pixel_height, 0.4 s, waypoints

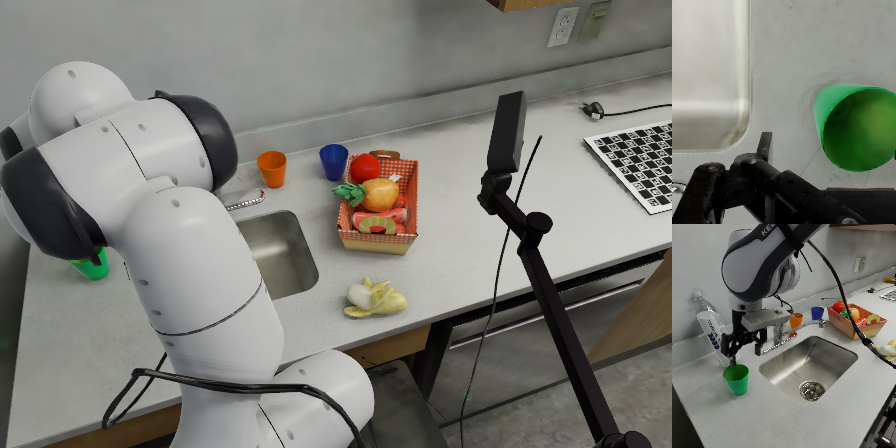R -514 772 674, -13 99 -5, -92 -14 -37, 88. Camera 881, 0 73 68, 100 0 0

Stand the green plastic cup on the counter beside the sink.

R103250064500500500460
